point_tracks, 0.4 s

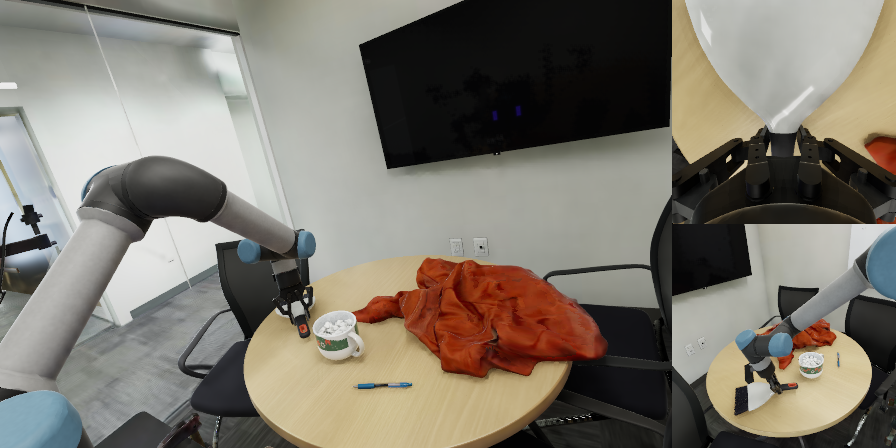R -115 300 1056, 30 95 -5, 94 -28 21, 35. Camera 561, -23 -94 -25
0: (289.2, 281.6, 1.062)
1: (292.0, 320.6, 1.051)
2: (308.3, 314.7, 1.062)

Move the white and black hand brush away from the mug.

0: (290.0, 284.6, 1.069)
1: (288.9, 324.7, 1.055)
2: (312.3, 316.4, 1.071)
